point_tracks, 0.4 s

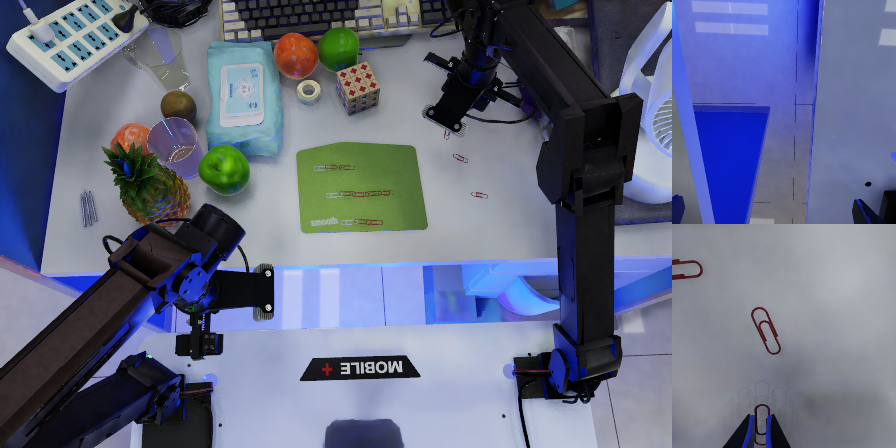R 220 -204 949, 2 34 94, -83 -52 21, 7. L -183 116 801, -1 31 95, 3 95 -31, 87. Camera 871, -1 -32 -95
0: (479.6, 62.6, 0.837)
1: (471.0, 109.4, 0.947)
2: (457.1, 101.9, 0.952)
10: (189.7, 286.7, 0.687)
11: (208.4, 341.1, 0.785)
12: (211.6, 268.0, 0.818)

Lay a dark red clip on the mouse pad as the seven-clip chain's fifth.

0: (447.0, 79.3, 0.817)
1: (438.3, 124.7, 0.927)
2: (430.1, 116.7, 0.932)
10: (189.6, 286.7, 0.687)
11: (208.4, 341.4, 0.784)
12: (211.6, 267.8, 0.818)
